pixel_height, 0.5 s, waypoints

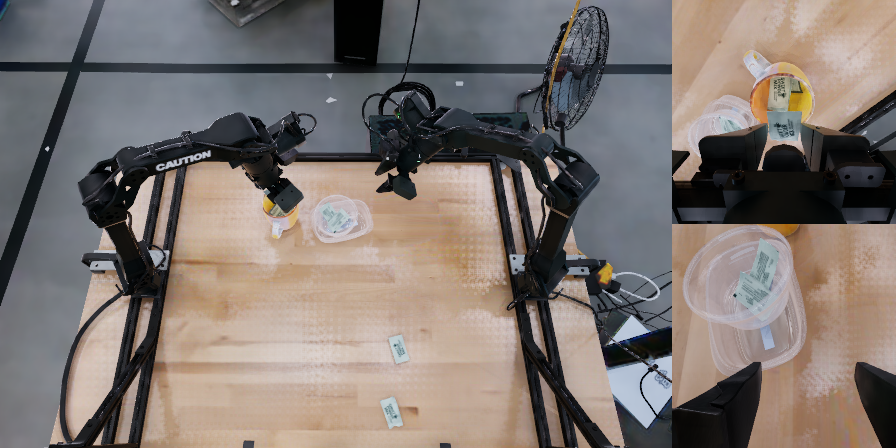R 107 913 537, -61 78 -13, -2 16 99, 49. L -138 880 491, 13 99 11, -67 0 74, 33. Camera 1039, 0 91 42, 100 0 0

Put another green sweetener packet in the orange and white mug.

R380180126499500500501 L278196128500500500495
